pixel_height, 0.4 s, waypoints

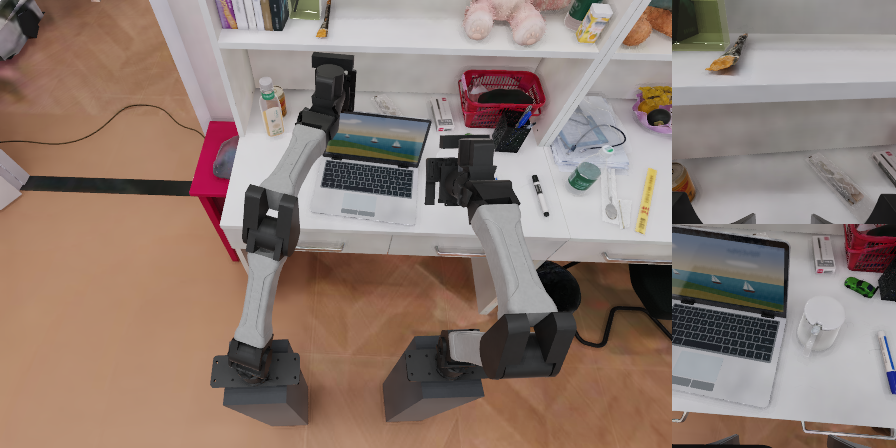R 254 739 515, -1 70 72, 100 -1 3, 73. L 8 699 808, 16 25 95, 99 -2 -16, 46. Camera 959, 0 86 51, 100 0 0

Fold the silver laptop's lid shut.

R445196219 L341100229496500503501
